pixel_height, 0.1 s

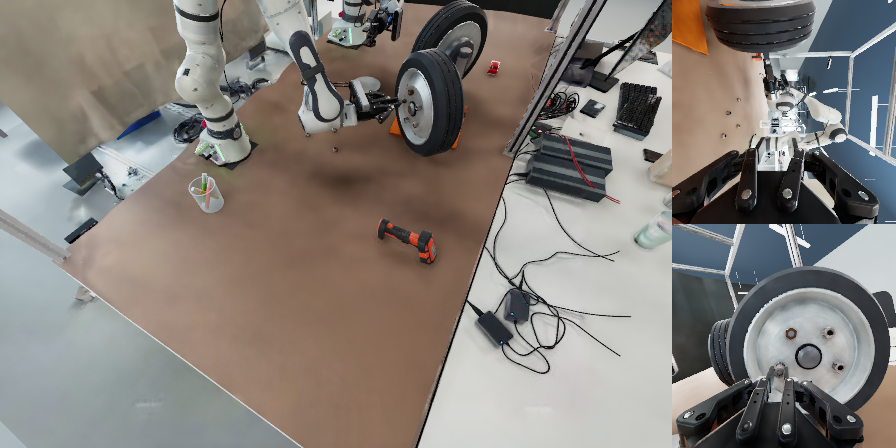R 202 667 977, 96 0 30, 28 27 -92, 20. L 108 601 1330, -47 0 -88, 0 -100 0, 46. Camera 863, -2 83 56, 100 2 0

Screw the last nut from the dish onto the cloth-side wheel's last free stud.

R396103195500500500480 L365037262500500500501
